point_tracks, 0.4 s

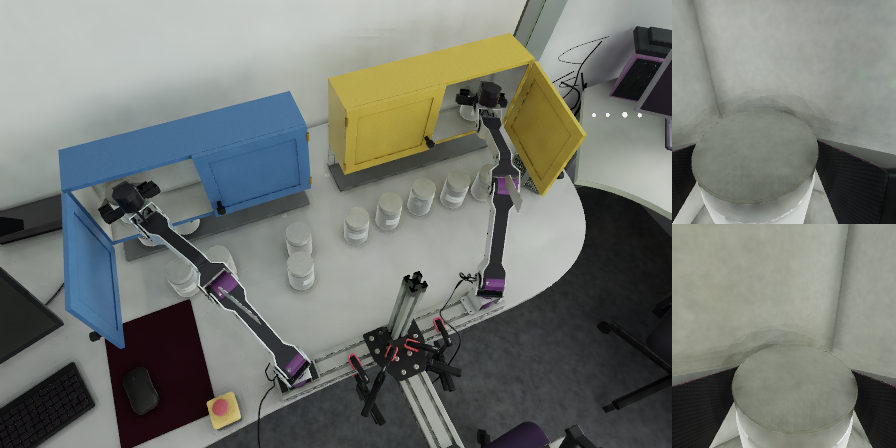R 491 -462 1501, 14 -68 72, 99 13 -7, 77. L -622 -88 1258, -63 -42 65, 74 -56 36, 75. Camera 1273, 1 -53 -85
0: (482.4, 106.5, 1.414)
1: (464.5, 88.2, 1.504)
2: (493.1, 91.3, 1.498)
10: (134.3, 210.1, 1.180)
11: (135.2, 184.6, 1.275)
12: (105.0, 202.3, 1.240)

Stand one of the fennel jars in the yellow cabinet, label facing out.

0: (482.3, 106.5, 1.415)
1: (469.7, 88.6, 1.503)
2: (487.9, 90.6, 1.499)
10: (134.6, 209.9, 1.180)
11: (130.1, 187.6, 1.269)
12: (111.0, 198.8, 1.247)
